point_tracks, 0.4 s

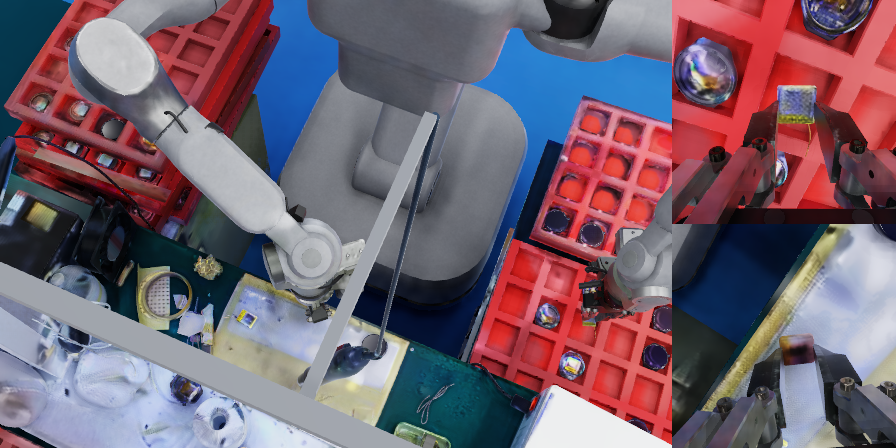R -39 154 1308, 0 39 92, 32 87 -37, 22. L 481 178 1420, -1 38 92, 100 6 -2, 24. Camera 1313, 0 -38 -92
0: (311.9, 291.3, 1.198)
1: (310.1, 301.2, 1.316)
2: (317.6, 323.4, 1.301)
10: (612.5, 300.2, 1.309)
11: (602.1, 319.1, 1.420)
12: (578.9, 317.7, 1.420)

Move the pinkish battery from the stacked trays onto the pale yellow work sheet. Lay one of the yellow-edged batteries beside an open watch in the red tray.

0: (311.9, 293.6, 1.207)
1: (310.6, 305.0, 1.324)
2: (316.8, 323.4, 1.312)
10: (611.5, 302.9, 1.321)
11: (599.4, 321.3, 1.432)
12: (580.2, 320.1, 1.432)
